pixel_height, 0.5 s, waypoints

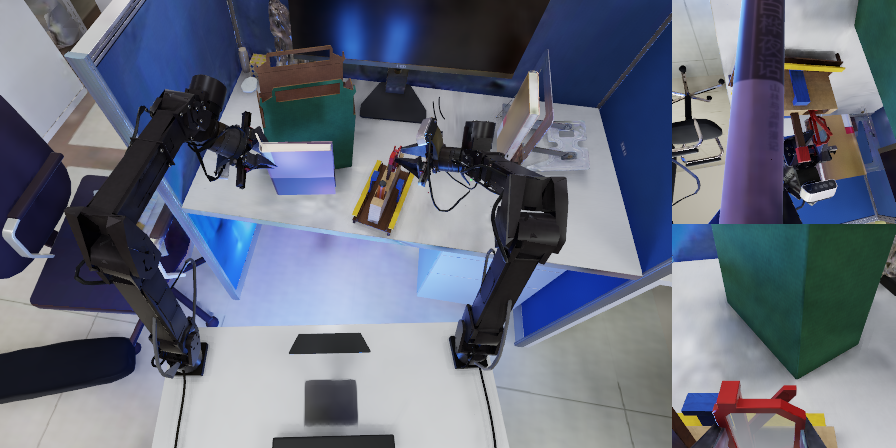R 169 717 614, -88 30 37, 39 1 92, 35. L -123 627 518, 71 69 13, 0 -19 98, 19. Camera 858, 1 86 50, 100 -1 0

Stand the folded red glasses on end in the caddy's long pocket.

R400160125500500500465 L275162230500500500481
